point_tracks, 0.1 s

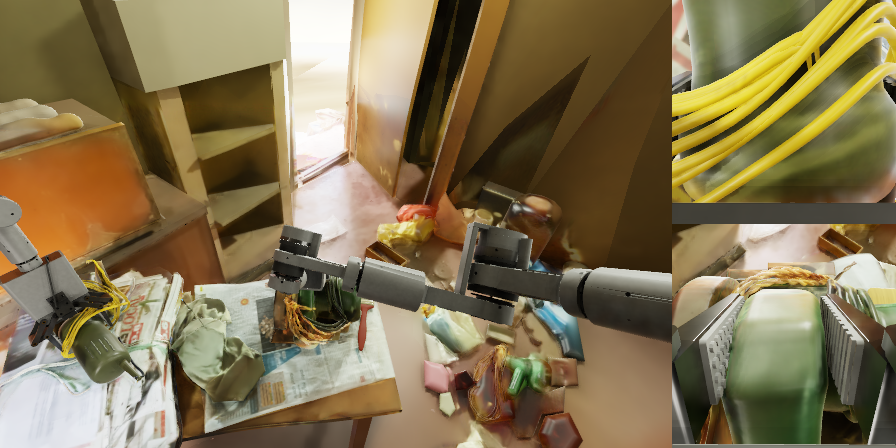R -65 115 784, 3 9 100, 100 7 -4, 37. L -541 246 698, 14 85 51, -63 47 -61, 77. Base. Camera 784, 3 -77 -64
0: (302.9, 274.4, 0.665)
1: (297.8, 270.3, 0.785)
2: (321.0, 272.0, 0.783)
10: (55.8, 296.3, 0.637)
11: (62.5, 352.5, 0.668)
12: (111.8, 321.8, 0.728)
base: (0.000, 0.000, 0.000)

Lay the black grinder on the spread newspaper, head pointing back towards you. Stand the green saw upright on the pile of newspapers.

0: (303.0, 273.5, 0.663)
1: (305.4, 270.1, 0.783)
2: (313.5, 270.7, 0.782)
10: (55.0, 295.0, 0.634)
11: (72.7, 344.7, 0.678)
12: (101.5, 326.9, 0.713)
